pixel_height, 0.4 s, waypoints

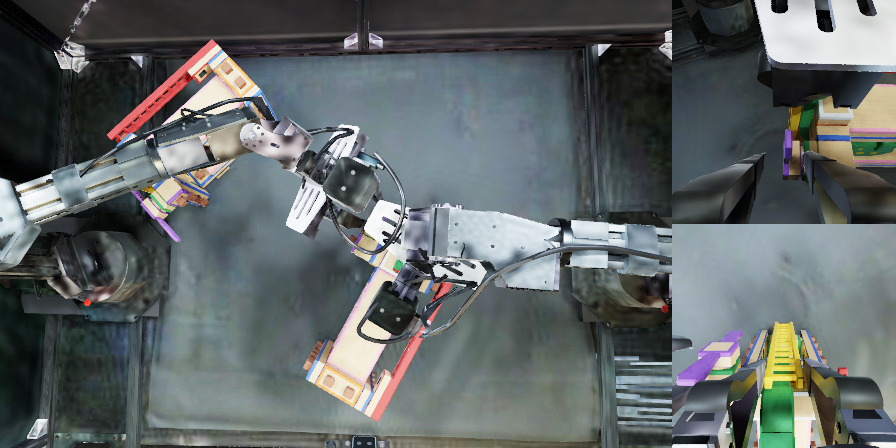R 80 643 36, 0 100 1, 87 0 -50, 31. L 15 636 84, 65 67 -36, -48 -1 -88, 26. Camera 862, -6 99 10, 100 6 0

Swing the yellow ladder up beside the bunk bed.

R418245219500500500496 L376215231500500497499
